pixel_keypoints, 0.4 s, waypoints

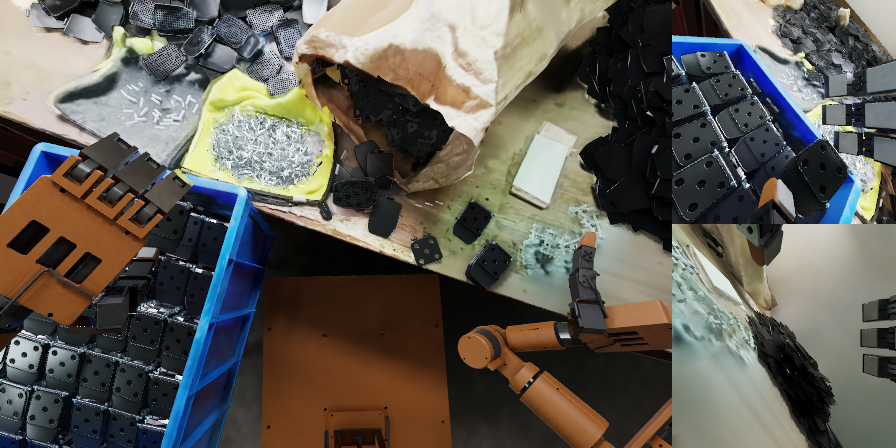R 495 36 539, -1 -85 53, -100 0 -1, 114, tips -129 -30 147, -227 -163 110, -205 -195 107, -177 -221 95. L -294 8 488, -36 1 93, -11 -99 -3, 67, tips -130 50 137, -169 138 123, -132 156 128, -106 179 117. Camera 636, 1 -17 -98

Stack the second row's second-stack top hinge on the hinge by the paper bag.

R824635500i501500501m501500501r500500500 L421511516415465515407541509i500500501m500500500r501499500
